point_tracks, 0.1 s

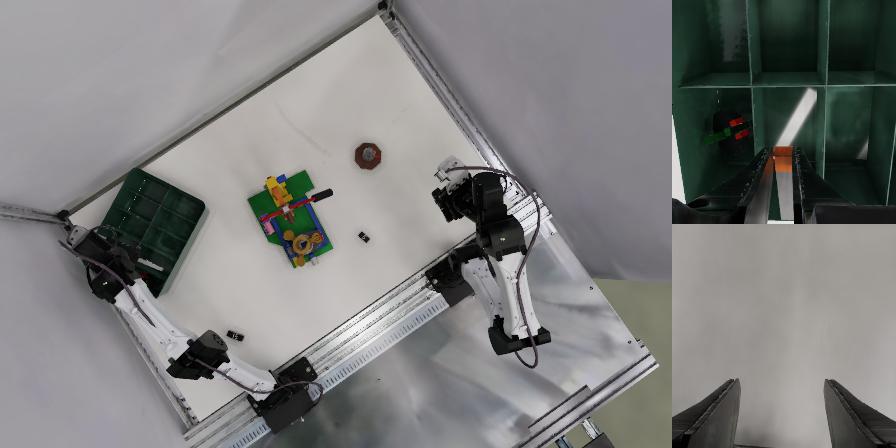R 271 -73 1215, -42 -46 78, 77 -64 4, 49. L -539 81 1260, -45 -16 88, 45 -89 7, 10. Camera 1425, 0 -8 -100
0: (476.7, 215.8, 1.121)
1: (434.8, 203.3, 1.214)
2: (455.9, 185.6, 1.217)
10: (130.2, 266.4, 1.154)
11: (129.4, 250.2, 1.261)
12: (123.8, 260.5, 1.259)

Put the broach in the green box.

0: (476.7, 215.8, 1.121)
1: (434.8, 203.3, 1.214)
2: (455.8, 185.6, 1.217)
10: (131.4, 267.2, 1.157)
11: (128.7, 252.2, 1.262)
12: (124.9, 259.1, 1.260)
